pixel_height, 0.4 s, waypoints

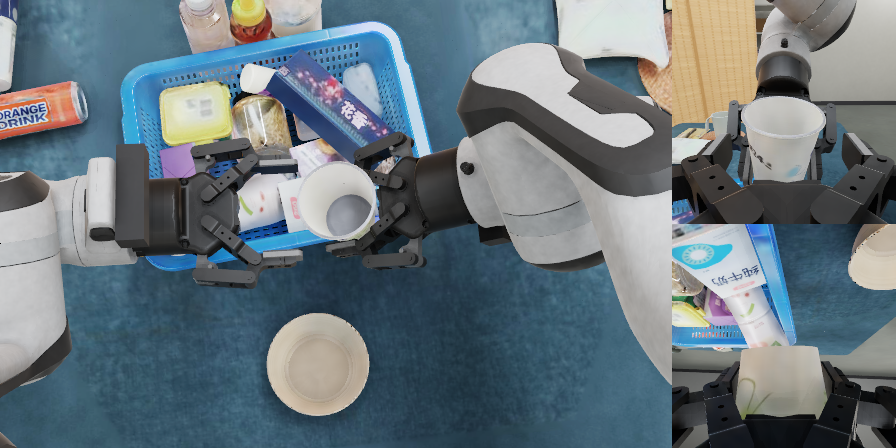R 3 830 264, -83 55 -4, 7 4 -100, 57. L -41 778 254, 100 3 6, 6 0 -100, 85. Camera 1031, 0 96 29, 100 0 0

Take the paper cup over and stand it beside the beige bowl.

R436317174494489506499 L213207252485480546501
